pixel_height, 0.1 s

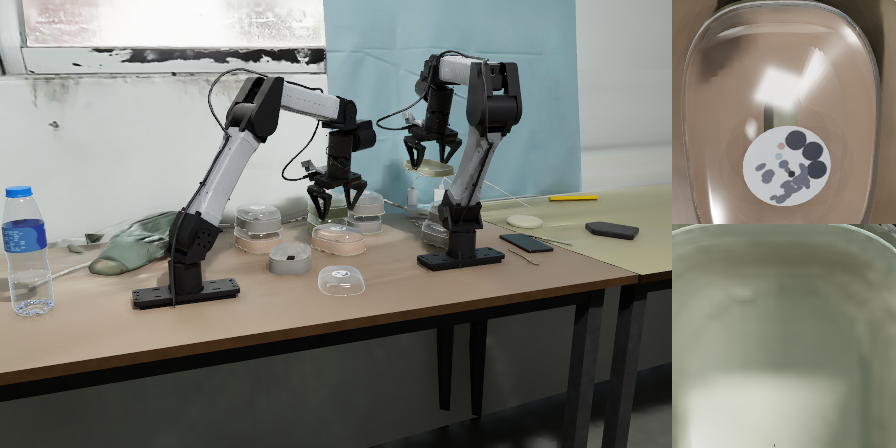R 235 224 1505, -9 97 22, 86 -4 51, 88. L 1 329 1441, -5 98 16, 69 -8 72, 97. Camera 429, 0 25 97, 100 0 0

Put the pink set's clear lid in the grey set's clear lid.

R429162209503499501496 L336212095500500502501
